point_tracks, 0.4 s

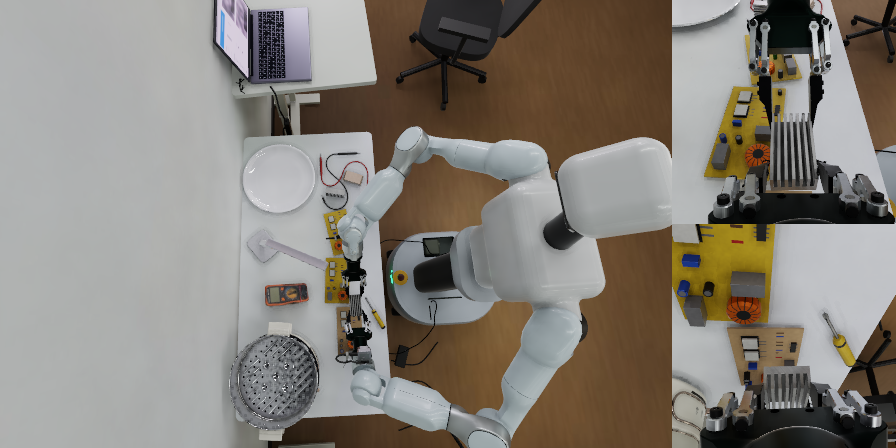R 72 278 1322, 6 90 43, 100 -7 1, 44. L 76 335 1309, -5 -57 82, 100 -6 1, 44. Camera 1452, 0 -23 -97
0: (353.7, 270.2, 1.270)
1: (346.5, 297.3, 1.321)
2: (363.2, 296.1, 1.322)
10: (359.5, 339.3, 1.211)
11: (364.6, 312.0, 1.310)
12: (347.8, 313.2, 1.309)

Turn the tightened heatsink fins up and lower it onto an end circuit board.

0: (343.6, 284.2, 1.296)
1: (337.7, 310.0, 1.347)
2: (350.9, 309.4, 1.348)
10: (346.7, 352.5, 1.235)
11: (351.8, 325.0, 1.334)
12: (338.6, 325.5, 1.334)
